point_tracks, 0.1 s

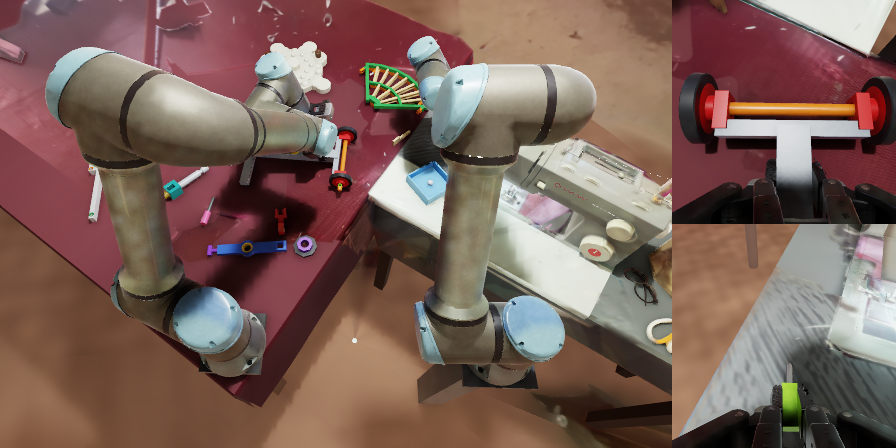R 391 -264 1203, 58 52 62, -27 85 -46, 14. L -39 -200 1168, 35 49 80, -11 87 -48, 29. Camera 975, -1 -47 -88
0: (453.3, 104.5, 1.128)
1: (470.8, 129.2, 1.210)
2: (469.4, 137.8, 1.195)
10: (305.1, 124.5, 1.072)
11: (321.2, 160.3, 1.156)
12: (323.4, 146.7, 1.179)

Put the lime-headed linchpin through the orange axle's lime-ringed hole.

0: (454.9, 99.3, 1.112)
1: (472.3, 126.3, 1.191)
2: (471.4, 131.5, 1.182)
10: (305.0, 124.6, 1.071)
11: (321.8, 156.3, 1.163)
12: (322.8, 150.6, 1.172)
